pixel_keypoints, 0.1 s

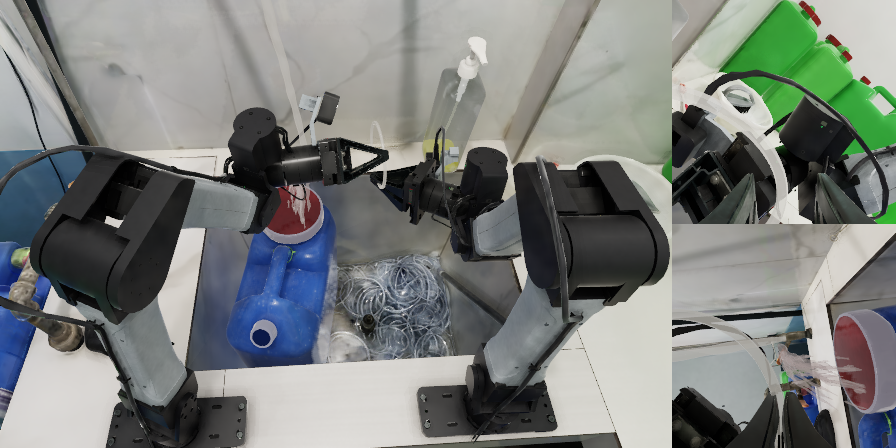R 75 -80 750, -85 -34 39, 8 66 75, 5. L 63 -104 655, 99 -13 5, 7 18 -98, 31. Camera 721, 0 -55 -83

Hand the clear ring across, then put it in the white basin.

R624459499558420501558432496 L444417493525400494519399501
